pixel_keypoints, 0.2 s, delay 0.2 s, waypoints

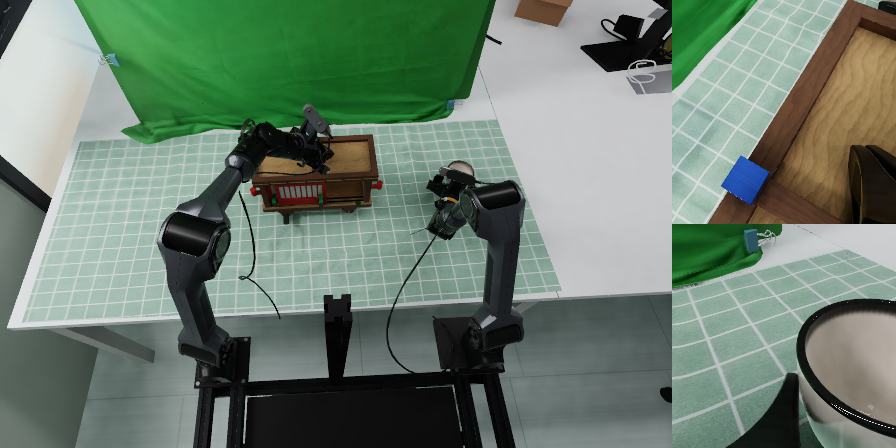R 350 -129 1110, 38 -60 71, 92 35 -19, 72. L -20 -173 950, 60 -2 80, 55 74 -39, 0. Camera 951, 1 -48 -88

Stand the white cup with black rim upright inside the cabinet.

R615461474613421473631430480 L457370470493389473489381474
